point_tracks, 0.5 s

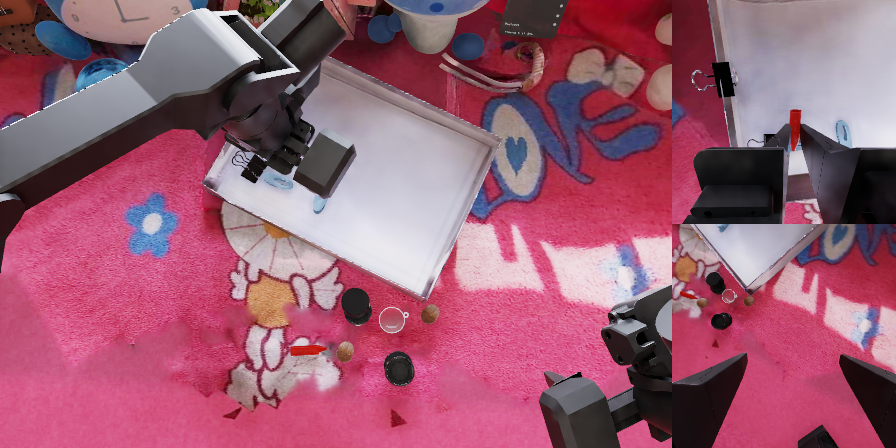R 233 123 546, -24 -6 97, 92 -35 20, 86. L -65 -87 695, 11 13 99, 85 51 -16, 7. Camera 698, 0 -24 -97
0: (708.2, 409.4, 0.430)
1: (546.7, 385.1, 0.536)
2: (645.4, 338.7, 0.557)
10: (253.3, 115.6, 0.577)
11: (289.0, 153.2, 0.693)
12: (269.1, 141.6, 0.697)

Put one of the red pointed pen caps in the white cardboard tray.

0: (707.9, 409.3, 0.430)
1: (546.7, 385.1, 0.536)
2: (645.5, 338.8, 0.557)
10: (256.9, 110.7, 0.597)
11: (289.2, 146.5, 0.714)
12: (273.2, 136.7, 0.718)
